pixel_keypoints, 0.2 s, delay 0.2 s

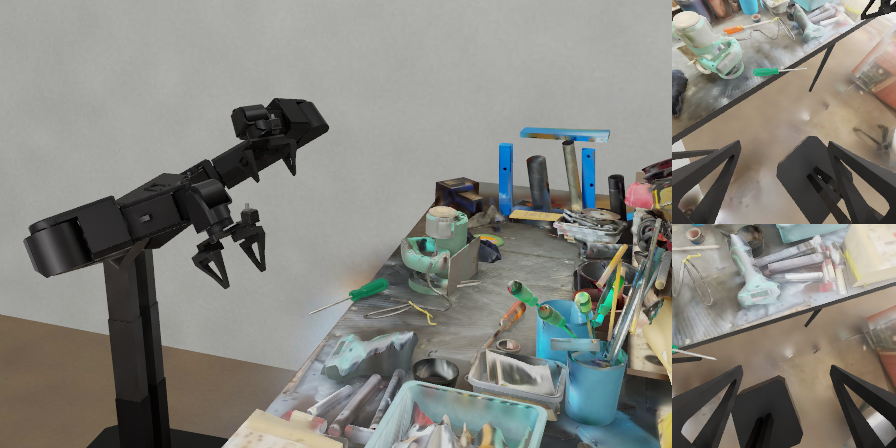R -181 98 1570, 45 89 -4, -61 27 -74, 99. L -151 -124 1992, 37 88 -30, -85 19 -50, 99. Base. Camera 800, 0 -94 -34

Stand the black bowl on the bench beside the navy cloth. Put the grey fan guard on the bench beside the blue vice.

R381493500 B520502502
